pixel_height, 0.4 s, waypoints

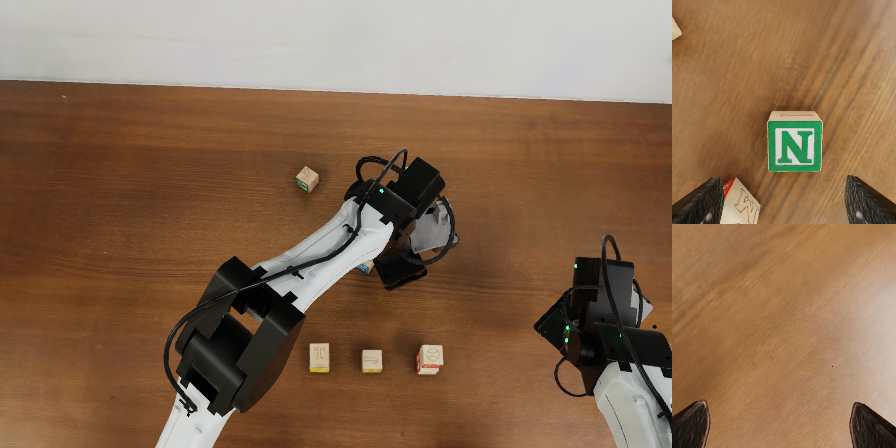R 354 786 198, 32 90 29, 68 -1 -73, 67. L 107 846 333, 22 97 9, 36 1 -93, 61. Camera 906, 1 90 43, 100 -1 0

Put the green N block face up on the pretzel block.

R579336120500500500501 L400265059500499499499
